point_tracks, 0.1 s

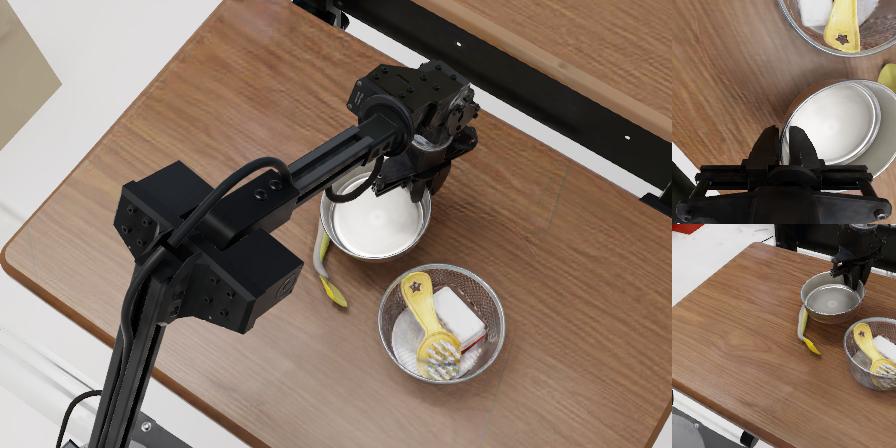R 77 -37 882, -1 41 91, -87 44 -21, 7. Camera 866, 0 -40 -91
0: (433.9, 115.7, 0.772)
1: (432.7, 176.8, 0.885)
2: (407.5, 189.4, 0.879)

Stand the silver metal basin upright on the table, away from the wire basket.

0: (432.4, 111.5, 0.770)
1: (429.6, 173.7, 0.881)
2: (410.8, 183.3, 0.877)
